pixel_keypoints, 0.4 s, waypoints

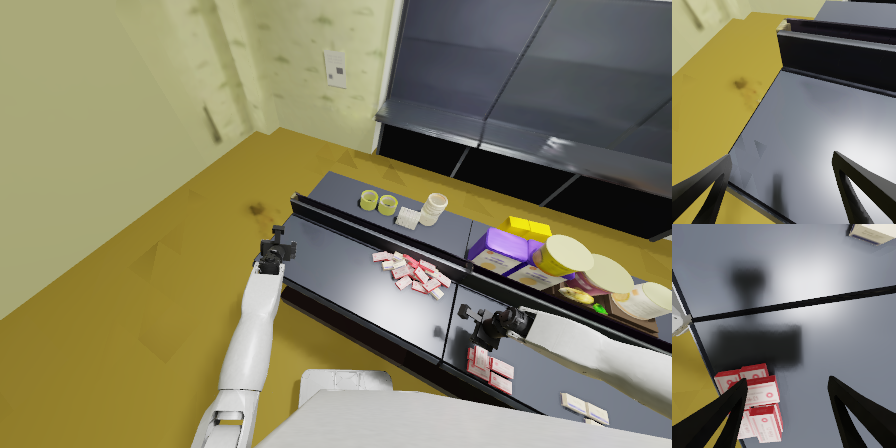R 504 390 778, -5 53 84, 59 -67 46, 70. L -228 81 896, -6 -29 96, 99 11 9, 89. Base. Camera 955, 0 -58 -82

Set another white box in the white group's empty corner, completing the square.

R649631537624651541632626528 B500500500
